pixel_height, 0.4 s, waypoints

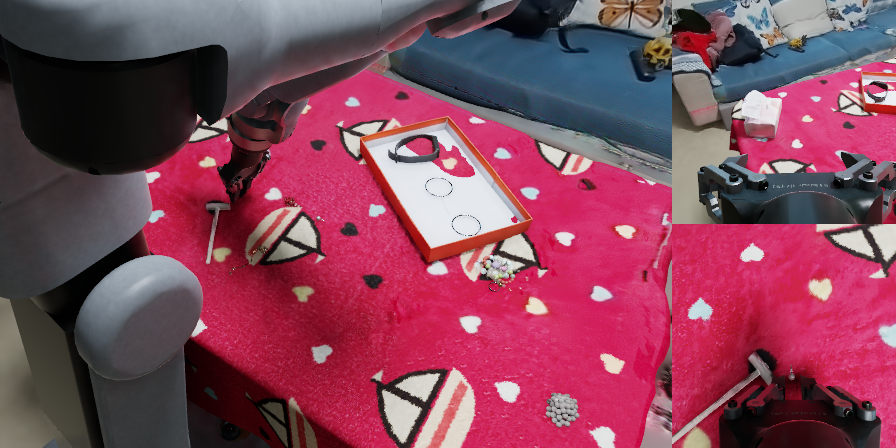R -179 768 784, -26 94 22, 63 0 78, 17. L -354 539 924, 67 58 47, 55 4 -83, 102. Camera 780, 0 73 68, 100 0 0

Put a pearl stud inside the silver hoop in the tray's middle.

R236197011500500500497
